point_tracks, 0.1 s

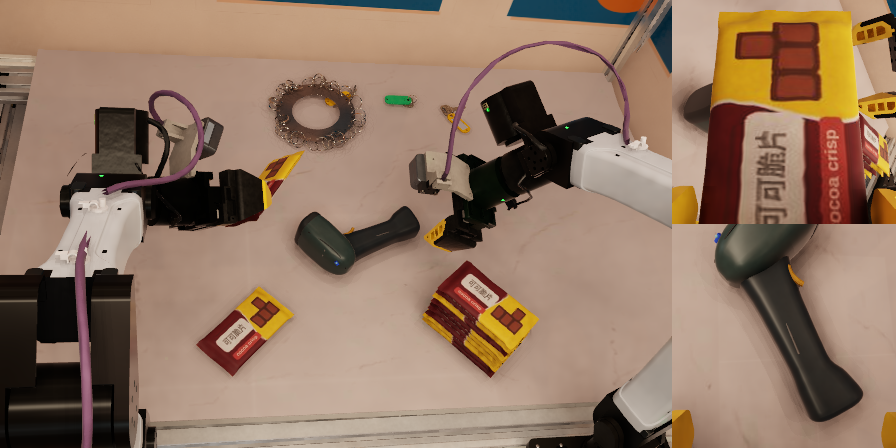R 133 -18 983, -68 33 66, -3 -91 42, 71. L -113 -29 882, 75 -2 67, 66 -12 -74, 66. Camera 887, 14 -58 -80
0: (501.1, 180.1, 0.904)
1: (432.9, 241.0, 0.964)
2: (427.6, 182.9, 1.002)
10: (159.6, 201.2, 0.802)
11: (266.2, 196.1, 0.850)
12: (228.0, 206.0, 0.913)

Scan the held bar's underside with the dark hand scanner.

0: (477.5, 168.1, 0.916)
1: (424.9, 242.3, 0.969)
2: (404.2, 187.4, 1.008)
10: (160.2, 176.5, 0.806)
11: (261.8, 169.0, 0.851)
12: (247.5, 178.8, 0.888)
